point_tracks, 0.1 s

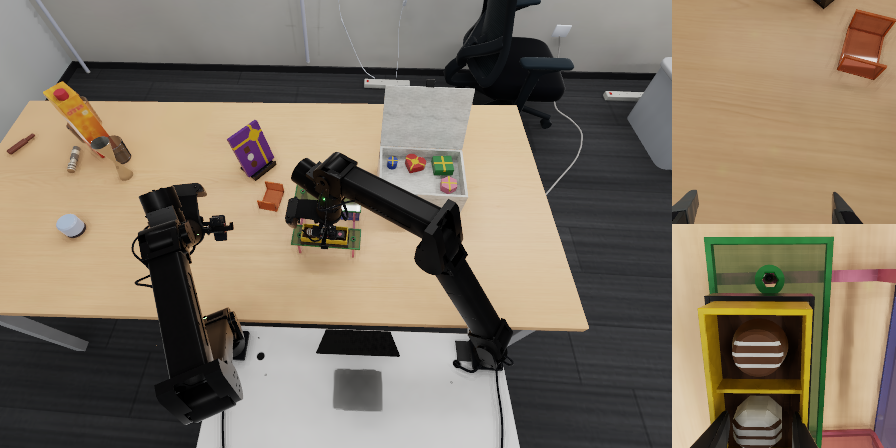R -29 19 936, -13 50 86, 10 -85 51, 28. L -308 4 844, -4 -16 99, 100 -7 2, 62. Camera 905, -2 -51 -86
0: (329.7, 206.4, 0.833)
1: (323.6, 239.5, 0.923)
2: (325.7, 223.6, 0.948)
10: (184.6, 235.2, 0.725)
11: (221.5, 224.3, 0.845)
12: (186.4, 226.8, 0.843)

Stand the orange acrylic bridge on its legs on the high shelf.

0: (330.7, 201.4, 0.816)
1: (323.9, 237.3, 0.904)
2: (326.4, 218.0, 0.933)
10: (194.8, 231.6, 0.751)
11: (230.9, 220.6, 0.870)
12: (194.5, 222.3, 0.869)
